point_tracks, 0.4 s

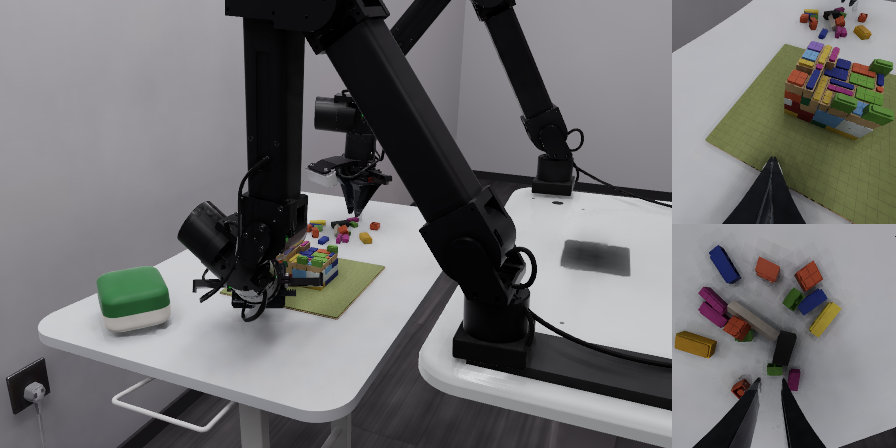R 36 -30 1180, -9 95 29, -58 -28 76, 19. L -104 100 883, 0 26 97, 100 -1 1, 0. Camera 409, 0 -94 -34
0: (360.8, 147.2, 1.146)
1: (361.0, 211.2, 1.165)
2: (348.8, 206.0, 1.195)
10: (253.8, 278.7, 0.767)
11: (271.3, 292.7, 0.883)
12: (257.5, 292.9, 0.883)

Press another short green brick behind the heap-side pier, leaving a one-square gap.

0: (366.0, 147.5, 1.154)
1: (362.2, 211.4, 1.166)
2: (349.8, 206.2, 1.196)
10: (253.9, 278.9, 0.767)
11: (271.4, 292.8, 0.883)
12: (257.6, 293.1, 0.883)
